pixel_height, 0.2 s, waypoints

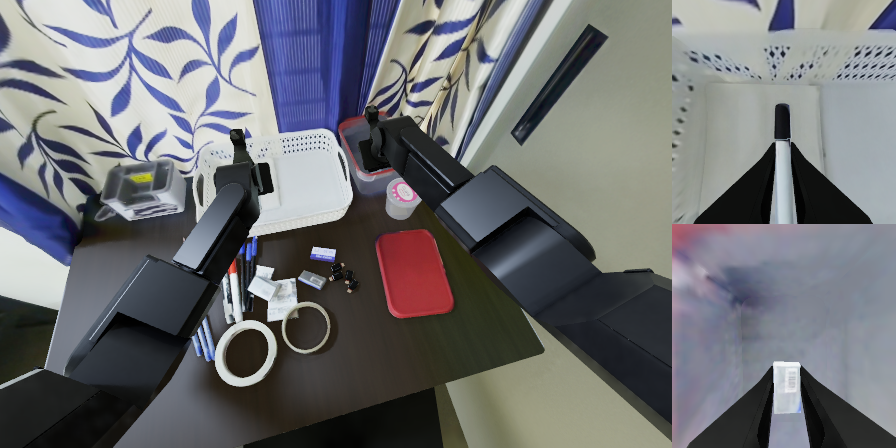R 96 526 483, -12 92 38, 95 0 30, 27. L -198 521 420, -12 79 60, 98 -1 20, 17. Base. Camera 553, 0 86 50, 100 0 0

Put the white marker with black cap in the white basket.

R373166025498500499513 L255185026498500501513 B500500500
